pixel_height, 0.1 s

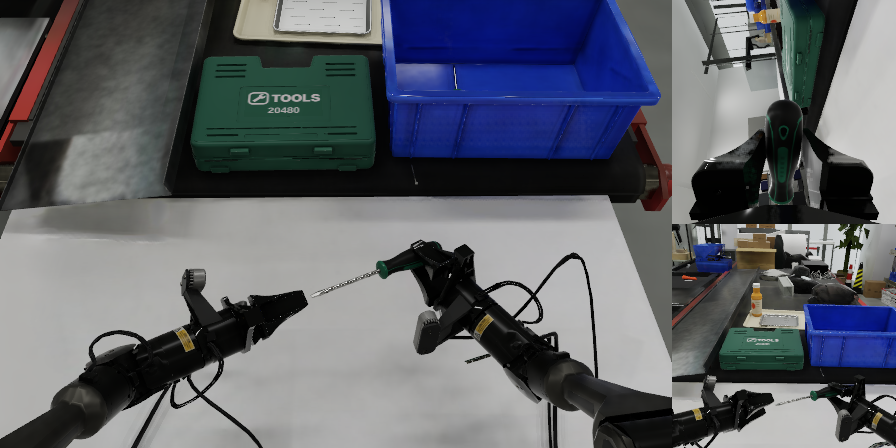R 129 734 499, -56 11 82, -3 99 -15, 31. L -55 684 388, 85 12 51, -32 89 32, 54. Camera 883, 1 79 61, 100 -1 0

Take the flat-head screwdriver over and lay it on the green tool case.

R417249179509497506469 L290305199500500500499
